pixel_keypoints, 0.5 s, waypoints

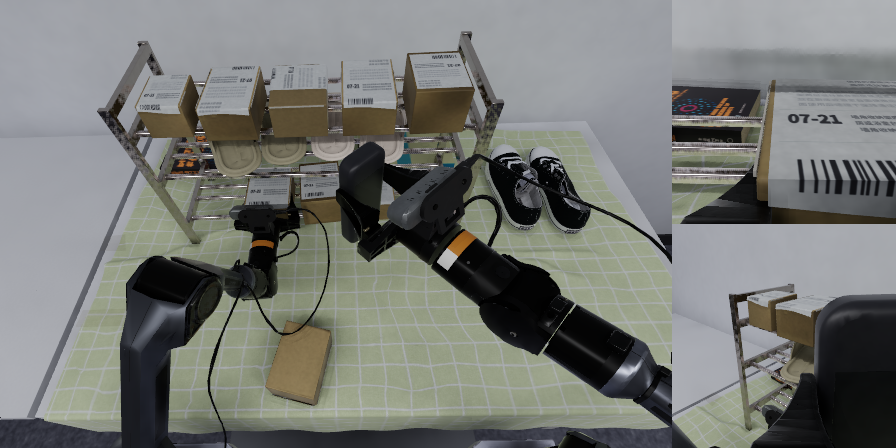R 35 -52 454, -68 -58 44, 73 -56 39, 62. L -153 -58 840, -1 -80 61, 100 -3 -3, 88. Camera 749, -3 -58 -82

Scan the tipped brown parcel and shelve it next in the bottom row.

R603525504515452522539428487 L429526501461463502410465502
